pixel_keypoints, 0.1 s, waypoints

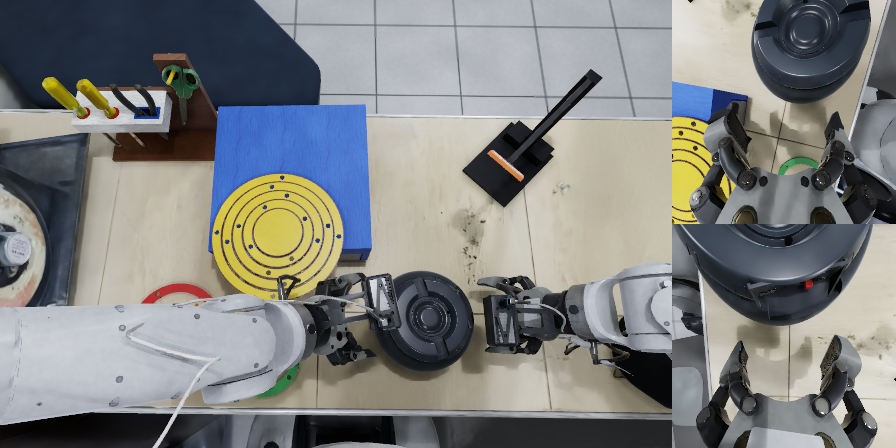R 250 155 676, -60 22 77, 1 -96 28, 105. L 42 143 625, 62 3 78, 20 96 -20, 105. Camera 753, 0 -28 -96

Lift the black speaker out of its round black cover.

R719631501650692501643584499 L473659603531706569520597579
